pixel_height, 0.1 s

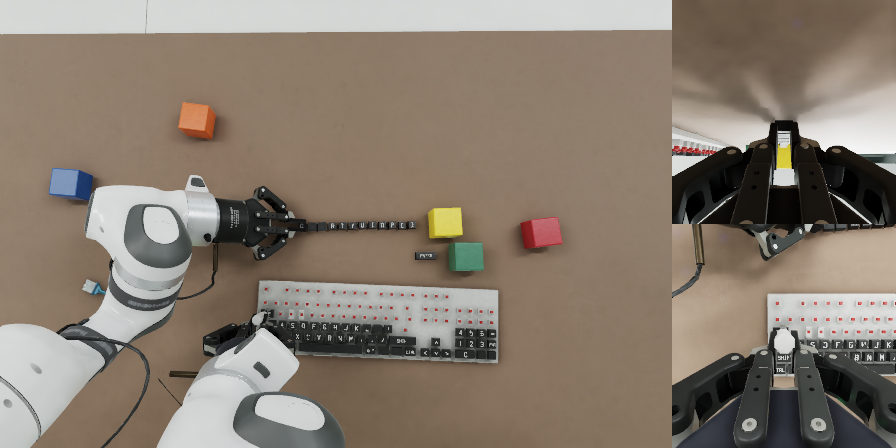R -124 740 -75, 2 94 35, 100 -1 -4, 15. L -74 850 91, 82 57 1, -2 1 100, 13. Camera 867, 0 99 11, 100 0 0

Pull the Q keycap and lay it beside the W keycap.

R259323127500500500485 L298226017500500500514
